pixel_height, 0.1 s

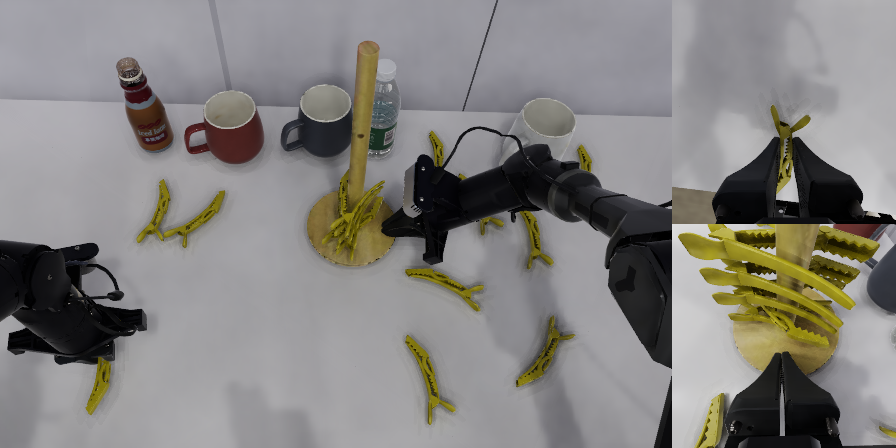R 95 672 413, -72 69 9, 9 -3 100, 0. L -280 660 220, 0 100 1, 98 0 21, 12. Camera 695, 2 85 53, 100 -2 0

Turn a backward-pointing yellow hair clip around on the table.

R394236007498500497500 L107339043500557501488
